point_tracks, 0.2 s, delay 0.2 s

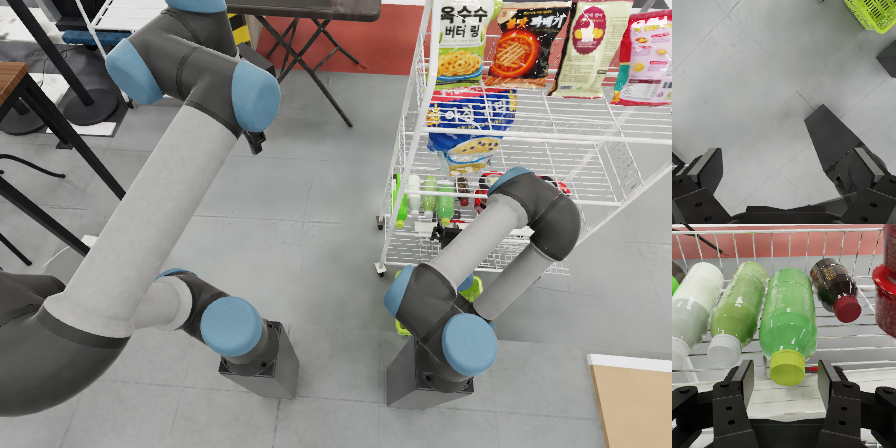R 404 9 1326, 12 -54 83, 99 12 -6, 45. L -190 -176 752, 2 50 87, 69 62 -38, 85. Camera 701, 0 -51 -86
0: (452.4, 246.0, 1.226)
1: (438.4, 225.3, 1.328)
2: (456.6, 227.5, 1.324)
10: (227.2, 90.7, 0.648)
11: (259.0, 152.2, 0.733)
12: (228.8, 124.9, 0.772)

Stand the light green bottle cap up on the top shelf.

0: (449.5, 243.5, 1.259)
1: (437.8, 222.7, 1.359)
2: (454.3, 225.0, 1.354)
10: (227.2, 90.8, 0.648)
11: (259.0, 152.3, 0.733)
12: (228.8, 124.9, 0.772)
